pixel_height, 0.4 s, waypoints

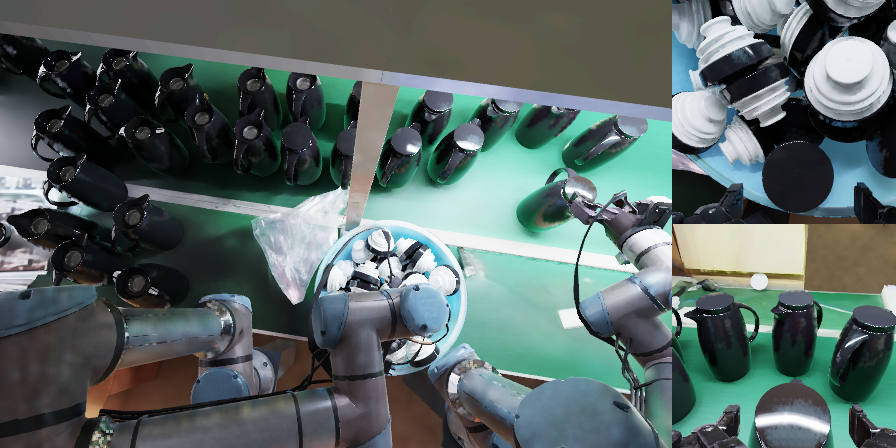R 601 754 269, 4 62 78, 100 1 -6, 88. L 48 812 -25, -27 95 -11, 67 10 -74, 87. Camera 1001, 0 97 26, 100 0 0

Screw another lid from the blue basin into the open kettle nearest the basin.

R593196247500500500500 L349331127501497502501
